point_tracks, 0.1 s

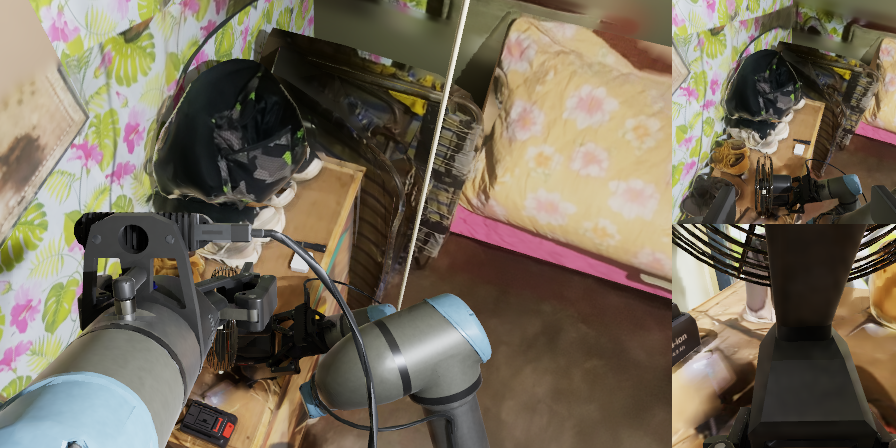R -172 276 1339, -92 23 33, -3 -85 53, 70. L -126 44 557, 0 -24 97, 100 0 0, 87. Camera 1313, 0 -52 -85
0: (307.3, 338.9, 1.299)
1: (257.8, 367.6, 1.315)
2: (259.5, 329.1, 1.362)
10: (164.2, 323.9, 0.440)
11: (257.9, 272.2, 0.557)
12: (141.8, 272.0, 0.557)

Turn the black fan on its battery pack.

0: (310.6, 333.0, 1.306)
1: (262.5, 362.1, 1.322)
2: (261.7, 328.2, 1.363)
10: (164.3, 323.9, 0.440)
11: (258.0, 272.1, 0.557)
12: (141.8, 271.9, 0.557)
